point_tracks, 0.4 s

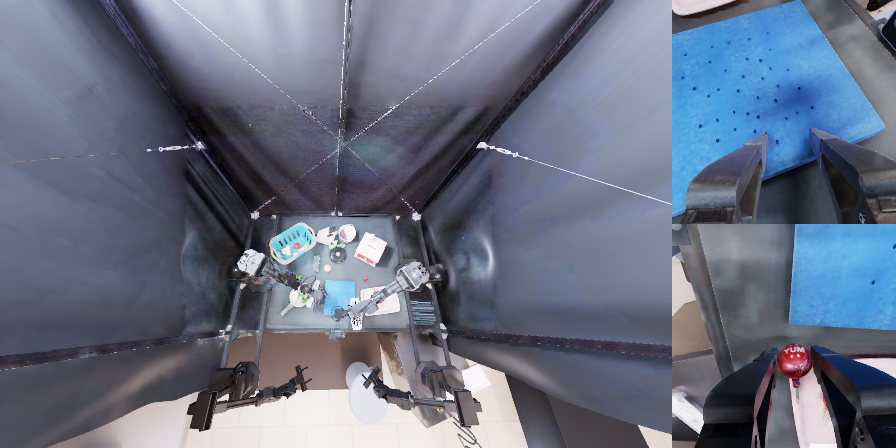R 120 515 1087, 9 49 87, -3 -87 49, 22. L -54 445 1133, 76 51 40, -35 84 -42, 32. Camera 1246, 3 -44 -90
0: (357.3, 313.2, 0.983)
1: (357.5, 319.1, 1.077)
2: (356.9, 310.9, 1.097)
10: (310.3, 291.9, 1.085)
11: (325.2, 303.9, 1.122)
12: (328.4, 295.1, 1.144)

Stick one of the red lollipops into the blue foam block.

0: (360.5, 307.1, 0.977)
1: (353.8, 315.1, 1.062)
2: (353.1, 309.8, 1.078)
10: (310.4, 291.8, 1.087)
11: (325.1, 303.6, 1.127)
12: (328.2, 294.9, 1.148)
